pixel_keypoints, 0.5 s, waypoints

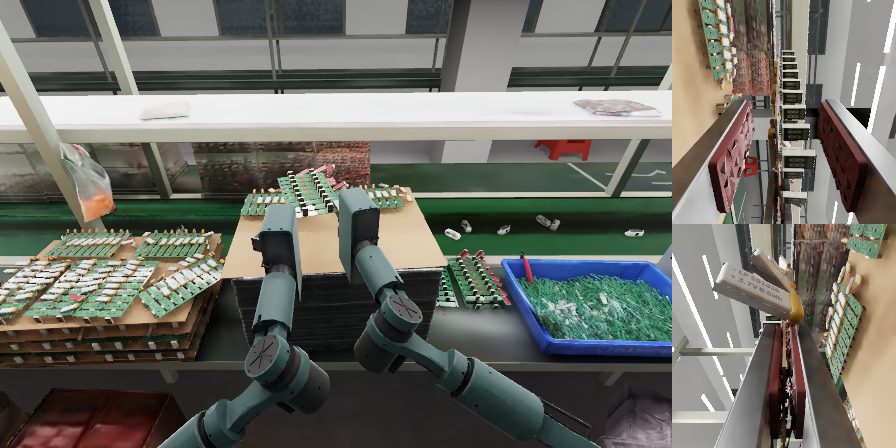R 5 -34 634, -29 -53 80, 1 83 56, 2. L -85 -7 587, -3 -56 83, -1 -83 -56, 29. Base. Camera 715, -1 -83 -56

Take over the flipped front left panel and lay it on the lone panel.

R523527500503470503503480497 L435555446444472458447503454 B500500500
